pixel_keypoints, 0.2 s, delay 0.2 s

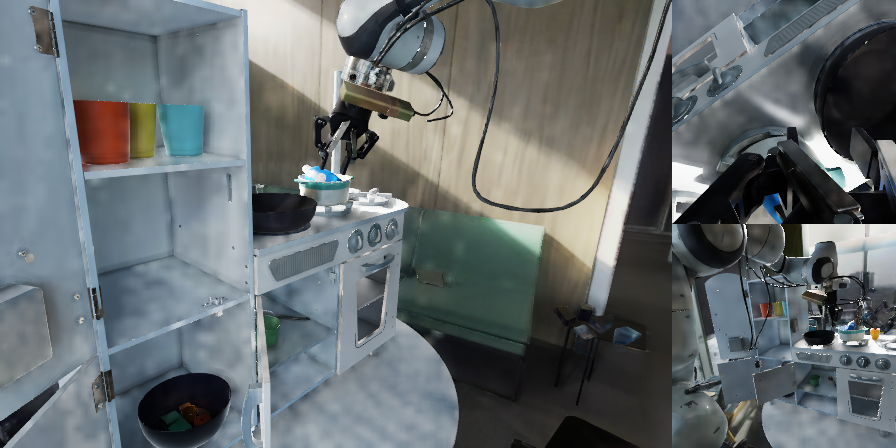R -6 -119 817, -32 85 41, -92 -19 -34, 43. Camera 677, 4 -96 -26

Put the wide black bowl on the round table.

R514328515508415515478403515
